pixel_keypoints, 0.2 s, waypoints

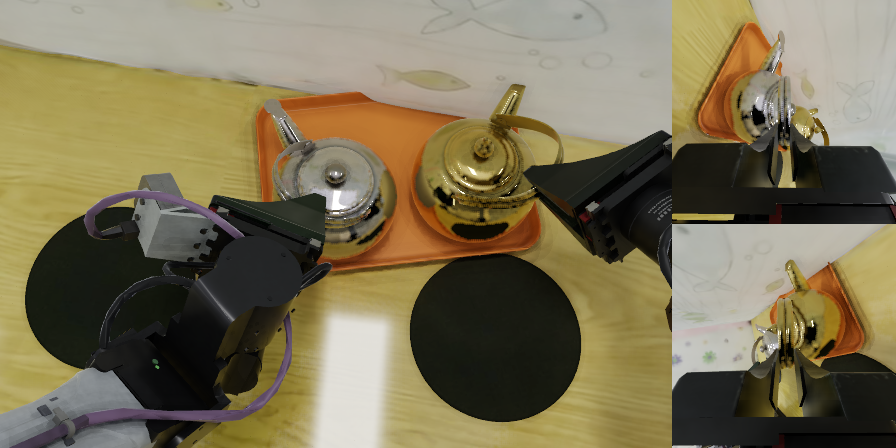R 195 -41 628, -41 -58 71, 45 55 71, 18. L -27 -14 633, 13 -70 70, 40 -60 -69, 14. Camera 699, 0 -37 -93

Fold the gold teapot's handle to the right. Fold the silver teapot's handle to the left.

R796590519706444512708463494 L458649518477475509472494496
